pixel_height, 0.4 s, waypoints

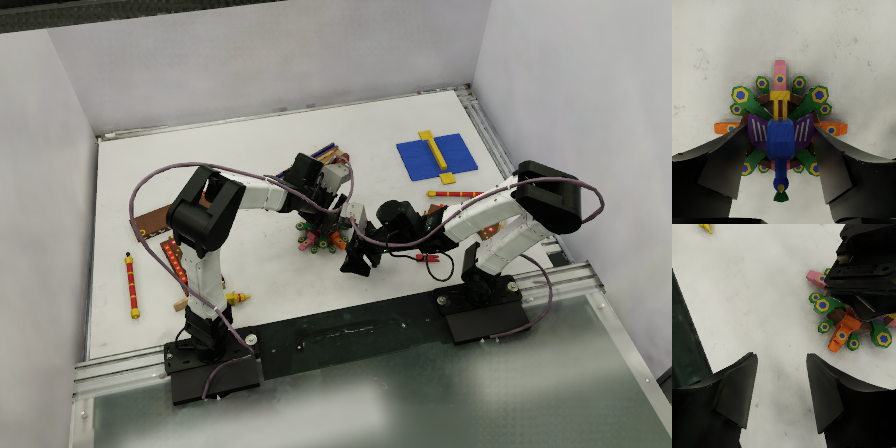R 23 1077 758, -84 50 20, 23 0 97, 50. L -30 1089 886, 47 74 48, 72 0 -70, 65. Camera 1148, 0 78 62, 100 0 0

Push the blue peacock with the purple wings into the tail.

R347257071500500500501 L324219054502500498459
